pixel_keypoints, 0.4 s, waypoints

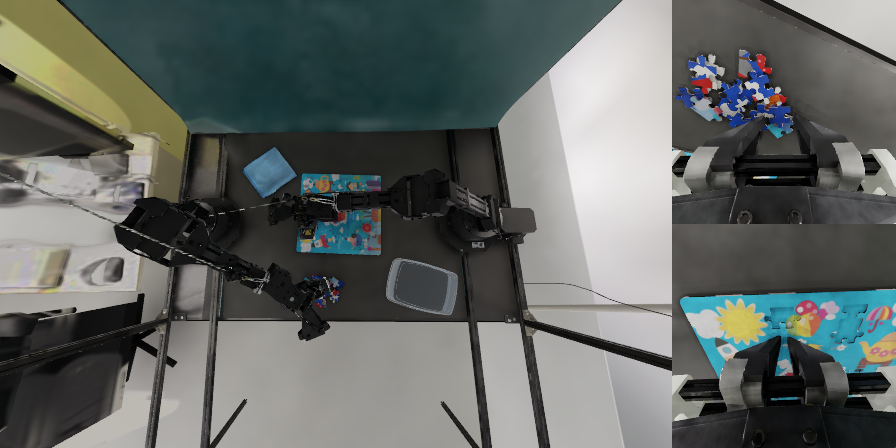R -85 -8 807, 3 20 98, 4 -98 20, 4. L -95 225 759, 1 19 98, -93 35 -6, 35. Camera 807, -2 -20 -98

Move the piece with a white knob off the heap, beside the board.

R471484500477499501477494498 L467605505467602504479595504
